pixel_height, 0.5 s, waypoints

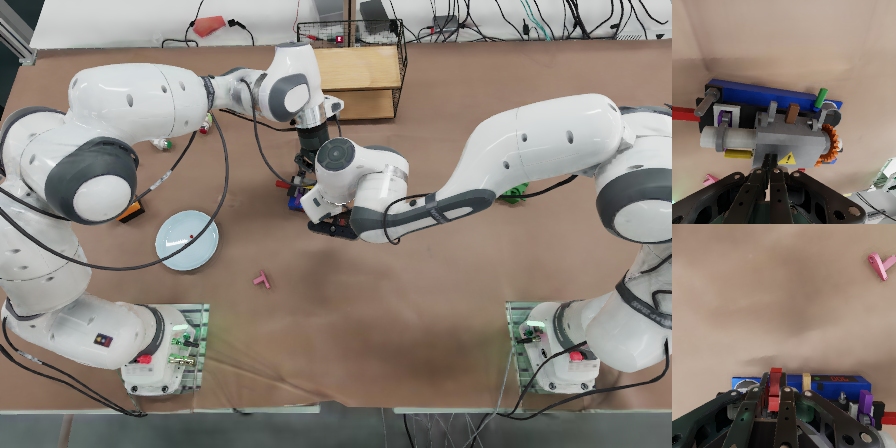R 0 926 334, 1 100 -1, -98 1 22, 14. L -51 899 446, 14 88 -45, 99 -14 1, 0. Camera 1055, -2 94 33, 100 2 0

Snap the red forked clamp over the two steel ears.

R338218114502500501486 L323180151500501500500
